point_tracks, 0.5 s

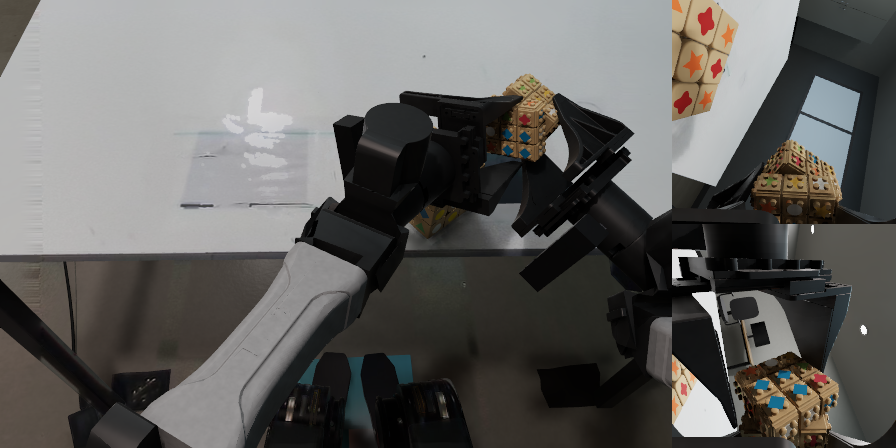R 230 -109 622, -66 -71 25, 27 -52 -81, 62. L 188 -94 601, 64 -51 57, -17 -82 -54, 74. Camera 629, -1 -59 -81
0: (630.5, 201.8, 0.593)
1: (524.9, 148.6, 0.655)
2: (567.4, 98.7, 0.589)
10: (453.1, 188.6, 0.532)
11: (512.5, 93.4, 0.575)
12: (512.6, 174.0, 0.626)

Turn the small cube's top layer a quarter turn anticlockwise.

0: (633.1, 197.3, 0.598)
1: (537.7, 133.8, 0.644)
2: (559.1, 108.6, 0.611)
10: (434.8, 204.5, 0.517)
11: (498.3, 105.2, 0.559)
12: (499.5, 186.1, 0.610)
